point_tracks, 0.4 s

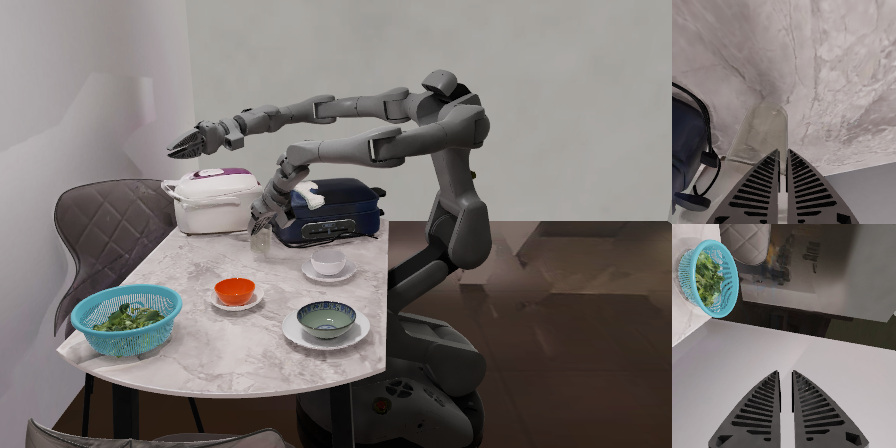R -474 -211 1743, -62 38 -68, 6 -85 -53, 16. L -276 25 1991, -45 57 69, -67 29 -68, 9. Camera 810, 0 -94 -34
0: (204.6, 139.5, 1.825)
1: (173.2, 156.9, 1.753)
2: (172.1, 145.7, 1.734)
10: (266.3, 210.4, 1.909)
11: (249.5, 232.9, 1.981)
12: (256.0, 230.3, 2.001)

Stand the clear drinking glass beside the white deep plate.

0: (204.6, 139.4, 1.825)
1: (173.2, 157.0, 1.753)
2: (172.1, 145.6, 1.734)
10: (270.4, 217.9, 1.850)
11: (257.8, 238.8, 1.937)
12: (263.3, 237.3, 1.948)
